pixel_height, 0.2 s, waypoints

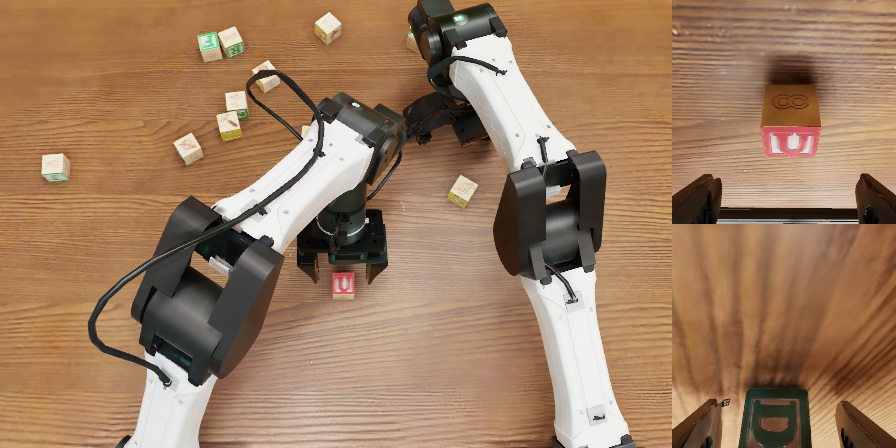R 221 871 472, 39 91 10, -28 1 96, 54. L 15 828 225, 1 92 -40, 100 -1 1, 60. Camera 892, 1 94 33, 100 -1 0

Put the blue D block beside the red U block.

R483121022500501500499 L323256100520499496501
